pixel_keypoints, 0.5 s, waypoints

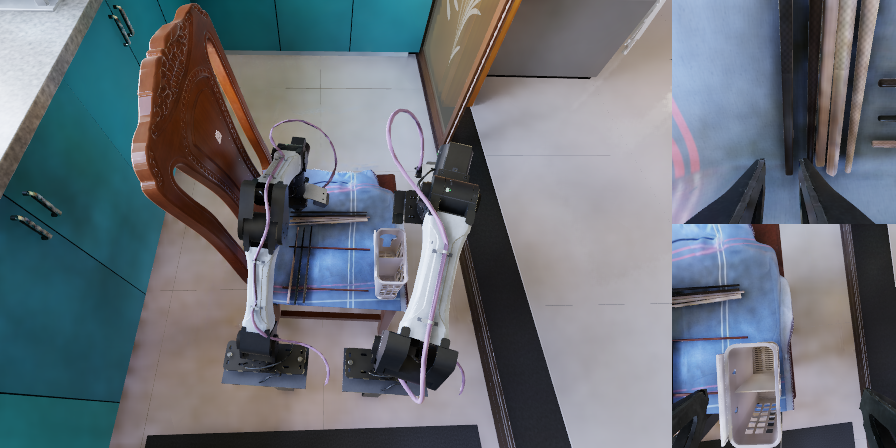R 190 -27 776, 4 4 100, 100 7 -4, 90. L -119 -57 1111, -2 49 87, -7 87 -49, 19. Camera 970, 0 -50 -87

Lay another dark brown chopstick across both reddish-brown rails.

R599475500 L460446520463489514464470519
